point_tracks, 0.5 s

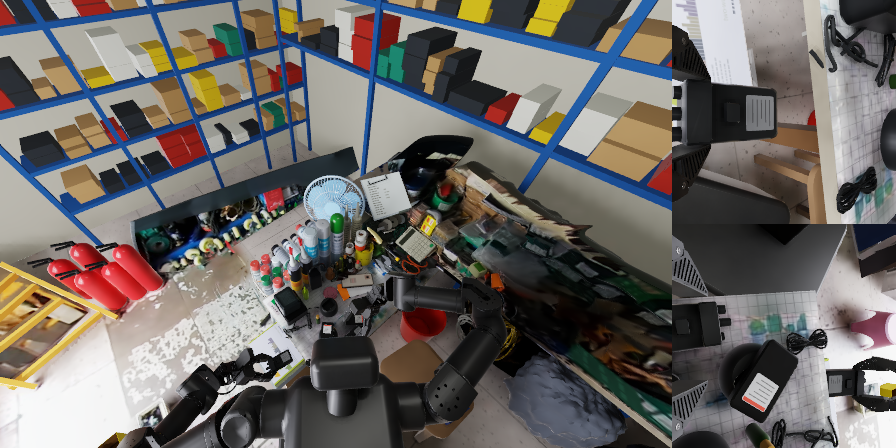R 64 439 1157, -41 78 47, -54 -63 56, 75. L -280 618 1202, 57 24 78, 51 64 -57, 56. Camera 1255, 0 -66 -75
0: (364.6, 310.5, 1.100)
1: (357.9, 338.2, 1.130)
2: (345.1, 319.2, 1.183)
10: (249.3, 370.5, 1.108)
11: (275.3, 374.0, 1.180)
12: (268.6, 357.7, 1.224)

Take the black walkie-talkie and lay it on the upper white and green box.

0: (371.2, 308.6, 1.121)
1: (366.3, 336.5, 1.148)
2: (351.1, 319.5, 1.195)
10: (254.0, 375.9, 1.144)
11: (276.4, 371.7, 1.236)
12: (272.4, 365.1, 1.254)
